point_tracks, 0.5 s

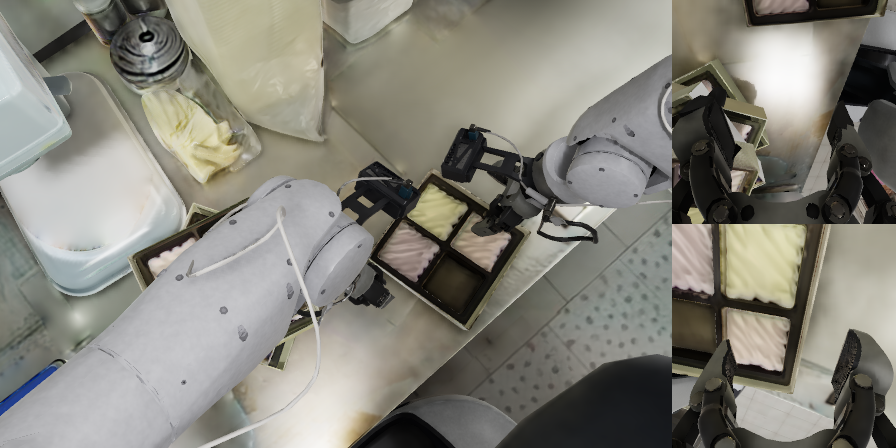R 222 -26 853, -33 21 92, 46 -82 35, 85. L 29 69 733, 23 22 95, 76 57 -32, 79. Camera 881, 0 -29 -96
0: (542.0, 183.9, 0.743)
1: (474.7, 235.8, 0.835)
2: (501.0, 177.4, 0.871)
10: (337.5, 263.6, 0.619)
11: (390.0, 302.8, 0.717)
12: (329.3, 255.6, 0.749)

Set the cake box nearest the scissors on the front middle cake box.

0: (574.4, 184.2, 0.737)
1: (526.3, 252.0, 0.825)
2: (527.1, 191.0, 0.866)
10: (369.5, 258.1, 0.709)
11: (411.9, 295.5, 0.806)
12: (358.1, 252.2, 0.839)
